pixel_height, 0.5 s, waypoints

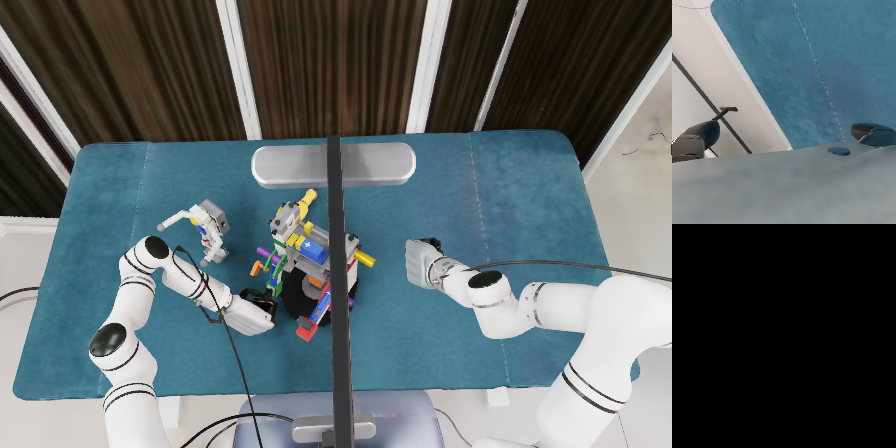R 224 981 451, 69 71 14, -69 60 41, 102, tips -15 70 143, -23 159 148, -24 69 86, -40 74 74, -55 78 62. L -172 1151 458, 24 65 72, 51 55 -66, 15, tips -13 98 114, 3 116 148, 10 72 83, 28 75 80, 45 79 71. Camera 1238, -1 87 49, 100 1 0

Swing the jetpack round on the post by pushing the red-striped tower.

R452269257500500500504t500500500 L262297087508503495485t500500500i500500500
